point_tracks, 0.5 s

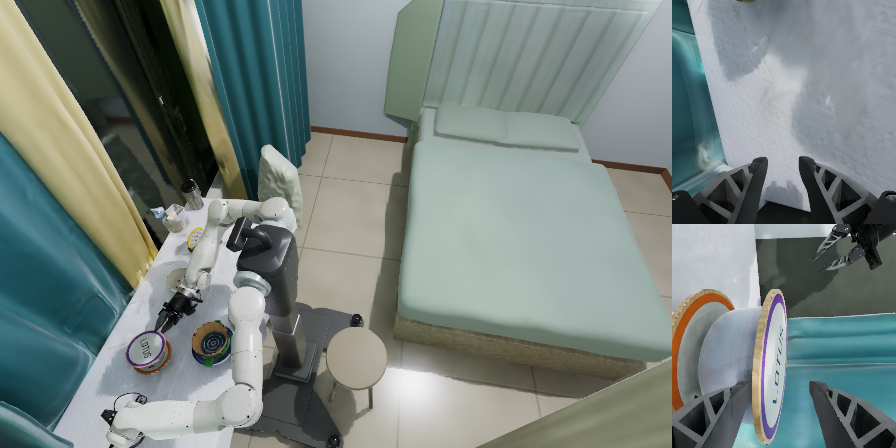R -714 425 1428, -41 78 -48, -5 -54 -84, 42. L -709 661 1171, -51 42 75, 79 58 21, 23. Camera 1519, 0 -63 -78
0: (177.5, 303.2, 1.486)
1: (162.6, 331.7, 1.455)
2: (155.4, 327.2, 1.402)
10: (123.8, 424.0, 1.082)
11: (127.4, 427.0, 1.176)
12: (115.5, 421.0, 1.167)

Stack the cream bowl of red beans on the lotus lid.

0: (180.8, 297.8, 1.497)
1: (166.1, 326.0, 1.466)
2: (158.9, 321.4, 1.414)
10: (123.8, 423.9, 1.082)
11: (127.5, 426.9, 1.176)
12: (115.4, 420.9, 1.167)
